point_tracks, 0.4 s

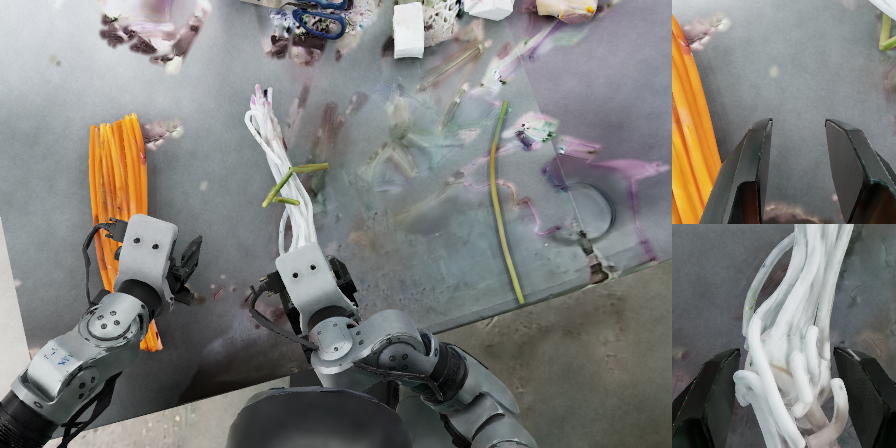R -31 58 799, -24 -47 85, 92 -39 4, 51. L -182 17 785, 26 -57 78, 94 32 -7, 30. Camera 853, 0 -16 -99
0: (333.1, 332.4, 0.697)
1: (283.3, 283.5, 0.798)
2: (336.9, 260.5, 0.801)
10: (133.9, 305.5, 0.691)
11: (203.2, 245.2, 0.783)
12: (164.4, 231.6, 0.787)

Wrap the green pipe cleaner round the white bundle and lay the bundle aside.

0: (397.2, 327.7, 0.686)
1: (354.2, 269.7, 0.786)
2: (378.2, 260.3, 0.788)
10: (120.2, 325.5, 0.682)
11: (198.8, 259.6, 0.775)
12: (123.8, 246.0, 0.779)
